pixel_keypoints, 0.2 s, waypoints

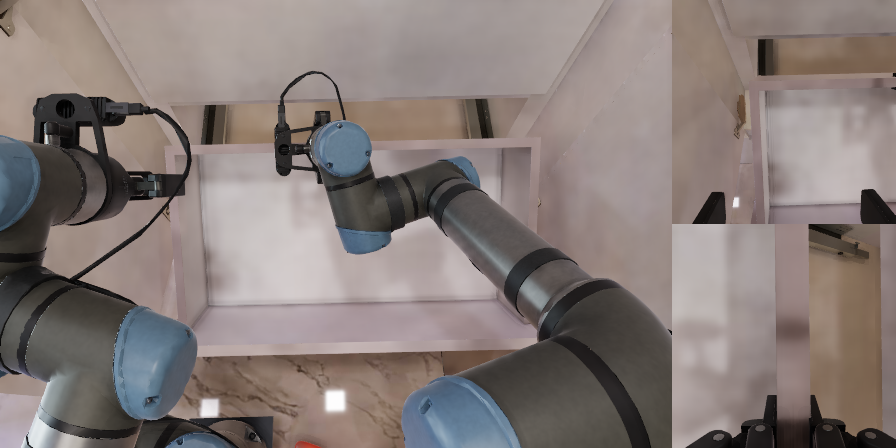R -36 -153 942, -17 -17 97, -2 -98 -18, 20. L -266 -53 647, 1 -10 100, 100 -1 -1, 88. Camera 1170, -1 -39 -92

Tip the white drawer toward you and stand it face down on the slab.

R490385494481391493481376496
